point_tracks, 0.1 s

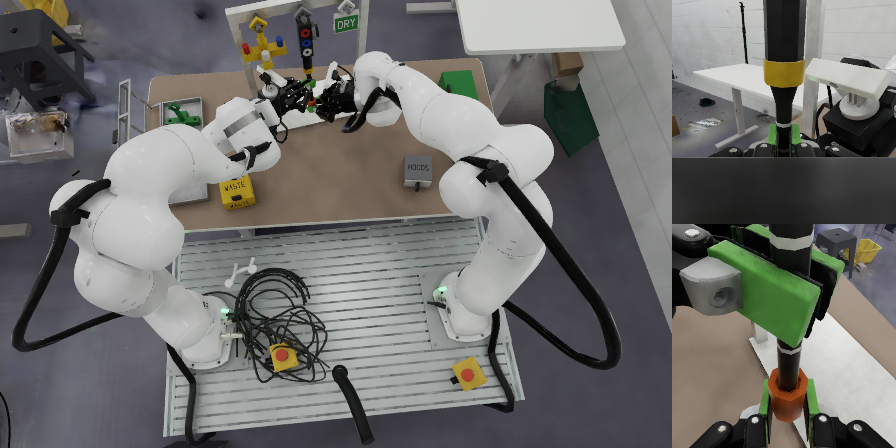R -72 -370 1204, -86 -3 51, 23 -92 33, 28. L -76 -405 1109, 73 -59 35, 68 69 -25, 13. Camera 1127, -1 -34 -94
0: (346.3, 100.1, 1.142)
1: (310.9, 111.7, 1.196)
2: (314.7, 99.2, 1.212)
10: (277.0, 102.9, 1.066)
11: (313.4, 86.4, 1.104)
12: (305.8, 79.5, 1.113)

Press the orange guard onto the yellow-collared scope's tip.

0: (346.5, 99.2, 1.138)
1: (311.9, 106.9, 1.195)
2: (313.6, 101.6, 1.202)
10: (277.1, 103.5, 1.068)
11: (312.0, 85.8, 1.108)
12: (307.4, 81.6, 1.114)
